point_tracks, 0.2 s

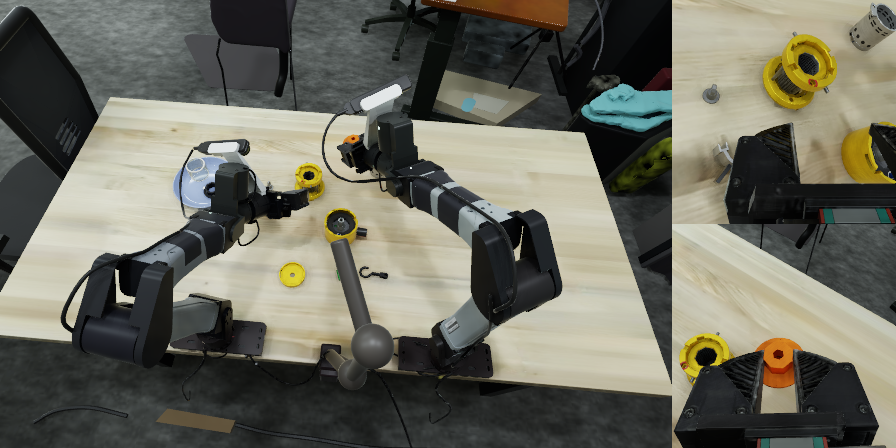R 41 -198 864, -40 -46 79, 86 -48 16, 27. L -112 -77 894, 51 -30 81, 86 9 -51, 74. Camera 846, 2 -50 -87
0: (378.6, 155.5, 0.769)
1: (345.1, 144.0, 0.861)
2: (362.0, 135.3, 0.868)
10: (256.3, 205.1, 0.797)
11: (305.8, 193.2, 0.870)
12: (275.1, 191.4, 0.917)

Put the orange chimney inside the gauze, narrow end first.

0: (363.2, 165.6, 0.792)
1: (328.5, 154.6, 0.878)
2: (342.6, 146.8, 0.888)
10: (254.7, 210.5, 0.798)
11: (306.4, 200.2, 0.865)
12: (277.0, 192.6, 0.914)
